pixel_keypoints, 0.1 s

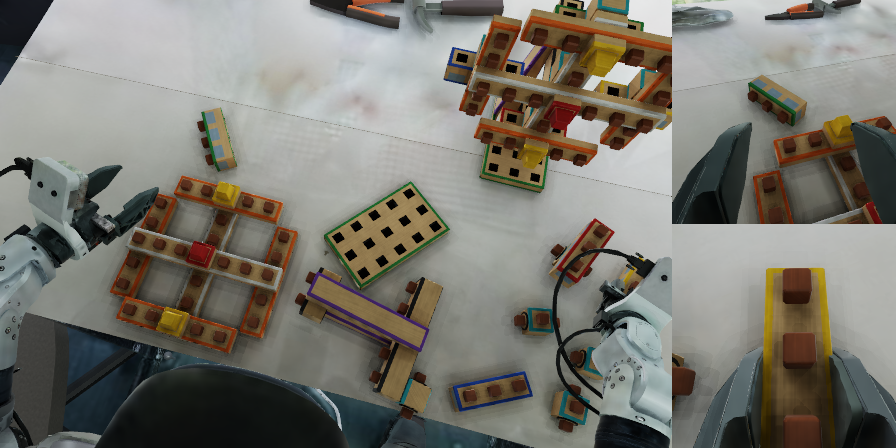R 404 94 682, 49 -29 82, 77 59 -25, 31. L -250 -51 608, 51 -63 59, 85 48 -21, 56. Camera 687, 0 -38 -92

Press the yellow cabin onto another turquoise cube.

R790662500784595495797608506 L216533500321459500276418499
